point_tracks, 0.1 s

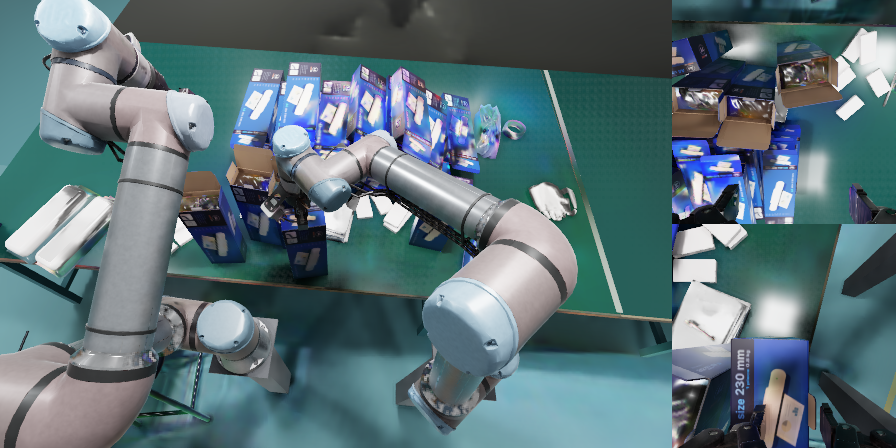R -95 -13 987, -2 51 86, 16 85 -50, 47. L -347 -240 762, -1 6 100, -100 -9 0, 87. Camera 1226, 2 -51 -86
0: (298.7, 194.3, 0.884)
1: (300.6, 209.4, 1.004)
2: (303.2, 229.7, 0.970)
10: (145.7, 88.0, 0.642)
11: (150.2, 110.4, 0.762)
12: (199.9, 115.1, 0.762)

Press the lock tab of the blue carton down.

0: (300.1, 197.4, 0.892)
1: (302.0, 212.4, 1.011)
2: (304.5, 231.8, 0.979)
10: (145.7, 88.0, 0.642)
11: (150.2, 110.4, 0.761)
12: (199.9, 115.1, 0.762)
